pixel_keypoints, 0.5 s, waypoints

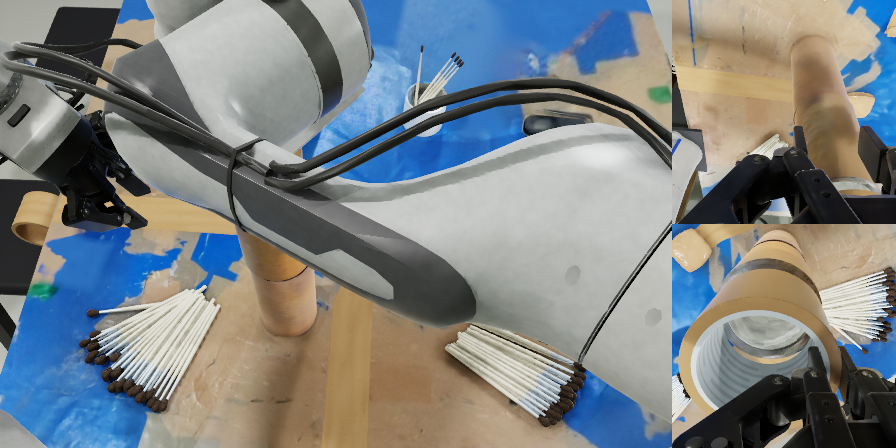R -116 -53 678, -8 45 89, -66 64 -39, 14. L -227 -22 701, 37 45 81, -7 -86 51, 41. Camera 993, 0 -51 -86

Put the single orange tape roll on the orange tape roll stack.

R390333491405424490392441497 L226385500304442498299504502
